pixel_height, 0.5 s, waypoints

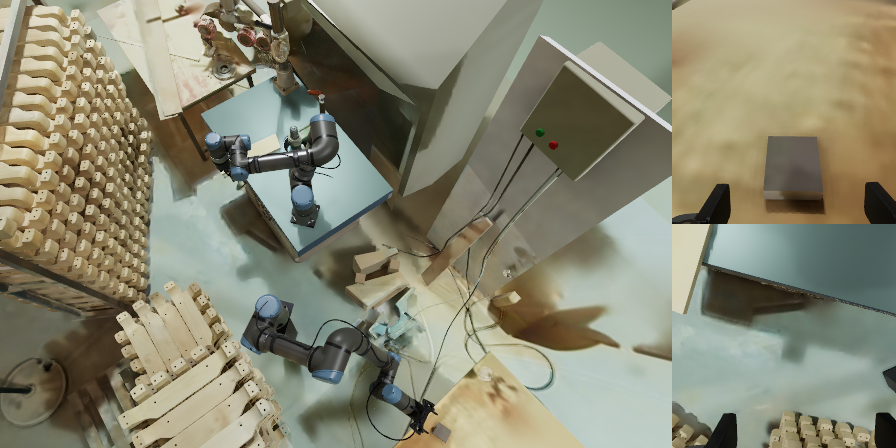R -547 1828 1058, 0 100 0, 77 0 -64, 88. L 449 2140 -90, 69 58 -44, -53 -1 -85, 88. Camera 2233, 0 92 40, 100 0 0

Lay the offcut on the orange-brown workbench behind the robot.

done
